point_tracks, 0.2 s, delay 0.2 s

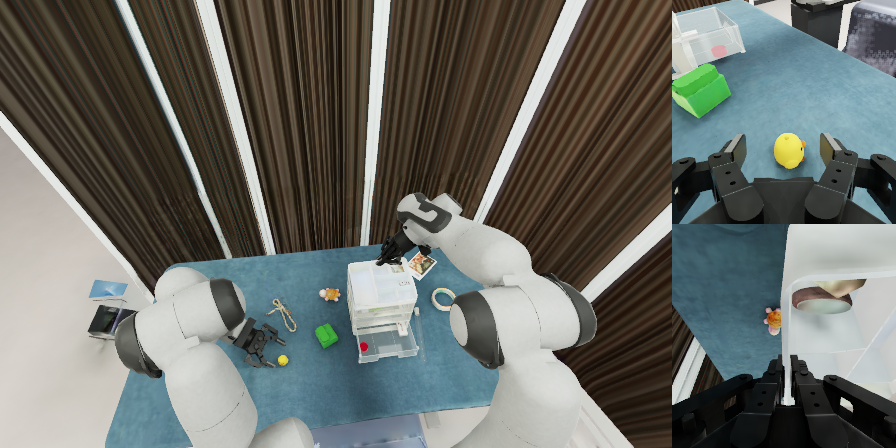R 159 131 1076, -60 61 51, 13 71 -69, 5. L -204 452 1049, 82 54 18, -35 73 -58, 66. Camera 1103, -2 -70 -71
0: (404.5, 241.1, 1.015)
1: (379.6, 257.9, 1.085)
2: (381.2, 263.5, 1.067)
10: (247.2, 337.8, 1.027)
11: (271.6, 366.5, 1.024)
12: (283.1, 342.1, 1.073)

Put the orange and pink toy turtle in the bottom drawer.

0: (404.1, 243.2, 1.017)
1: (379.7, 260.8, 1.086)
2: (381.1, 265.2, 1.072)
10: (252.5, 316.2, 1.001)
11: (275.7, 345.5, 1.014)
12: (286.0, 322.0, 1.069)
